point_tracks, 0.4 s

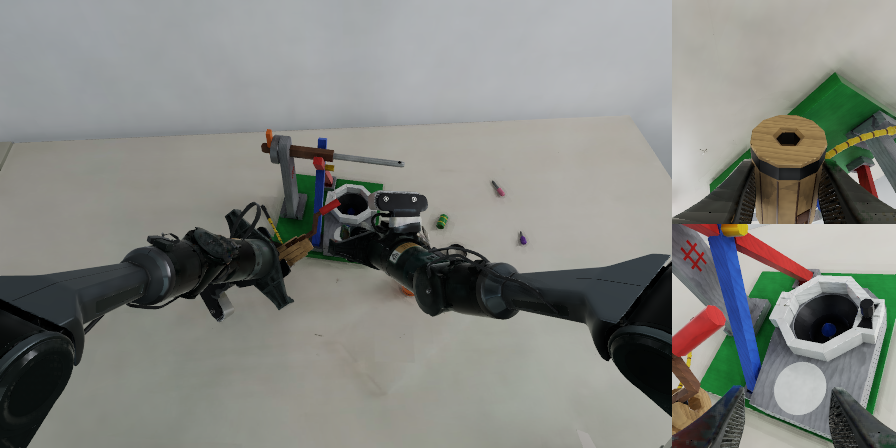R 40 14 725, -41 -28 87, 90 2 43, 48. L -92 54 729, 32 4 95, -52 -82 22, 35. Camera 714, 0 -56 -83
0: (400.2, 258.1, 0.621)
1: (341.7, 232.2, 0.710)
2: (378.6, 232.6, 0.740)
10: (240.7, 259.5, 0.616)
11: (271.0, 243.1, 0.735)
12: (287.8, 271.7, 0.723)

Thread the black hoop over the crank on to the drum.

0: (432.4, 231.4, 0.630)
1: (374.7, 232.8, 0.732)
2: (411.9, 231.0, 0.755)
10: (240.7, 259.5, 0.616)
11: (272.7, 246.1, 0.734)
12: (286.0, 268.6, 0.724)
